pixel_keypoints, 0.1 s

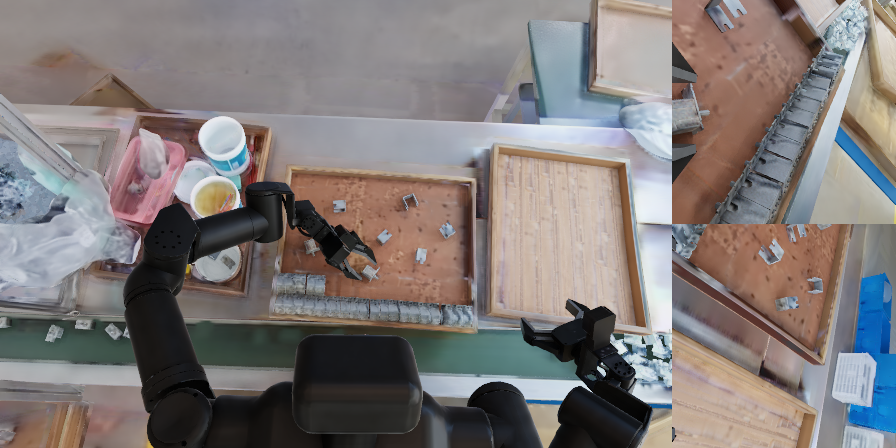R 446 184 1014, -31 -52 80, 93 -32 16, 107. L 69 106 1136, 67 59 45, -69 72 7, 44. Camera 1227, 0 -36 -93

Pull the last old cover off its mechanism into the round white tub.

L495518479518578480539546480
